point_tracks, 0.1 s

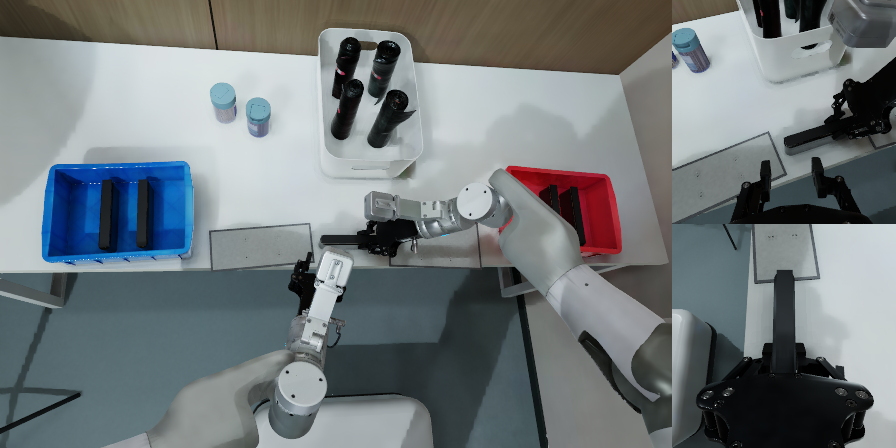R 59 31 884, -72 23 66, -4 -96 29, 20. L -25 70 758, 9 -59 80, 96 25 8, 39. Camera 875, 15 -29 -94
0: (416.4, 225.9, 0.805)
1: (366.5, 249.6, 0.879)
2: (365.3, 229.9, 0.890)
10: (311.9, 318.7, 0.661)
11: (337.9, 269.4, 0.760)
12: (304.4, 260.9, 0.755)

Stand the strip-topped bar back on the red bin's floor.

0: (418.0, 225.2, 0.799)
1: (367.4, 246.3, 0.874)
2: (366.5, 231.9, 0.882)
10: (311.8, 318.7, 0.661)
11: (338.1, 269.5, 0.760)
12: (304.1, 260.9, 0.756)
